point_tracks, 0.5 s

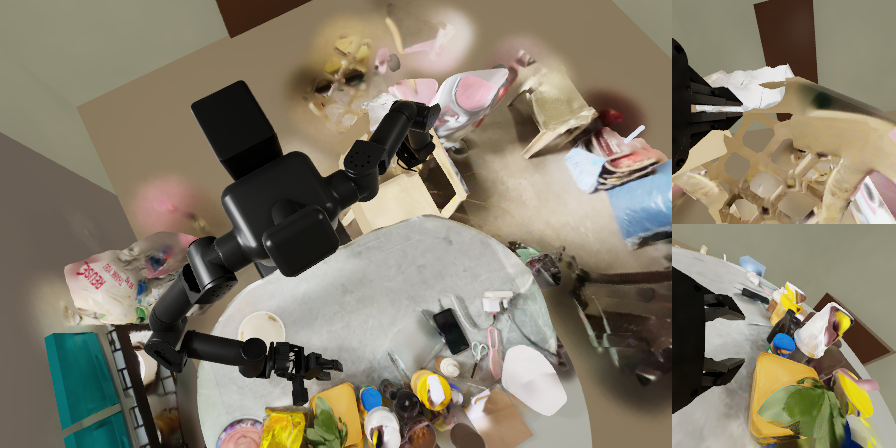R -6 507 1161, 78 41 48, -62 63 47, 61. L 226 -417 1484, -48 -72 51, 2 57 82, 8. Camera 1409, 0 -26 -97
0: (305.5, 364.8, 1.104)
1: (341.6, 366.9, 1.143)
2: (327.1, 377.0, 1.180)
10: (403.3, 145.2, 1.423)
11: (387.2, 131.3, 1.496)
12: (387.9, 126.1, 1.472)

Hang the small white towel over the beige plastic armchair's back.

0: (305.6, 364.7, 1.104)
1: (341.6, 366.9, 1.143)
2: (327.2, 376.9, 1.180)
10: (403.2, 145.5, 1.425)
11: (387.3, 130.9, 1.494)
12: (387.7, 127.2, 1.478)
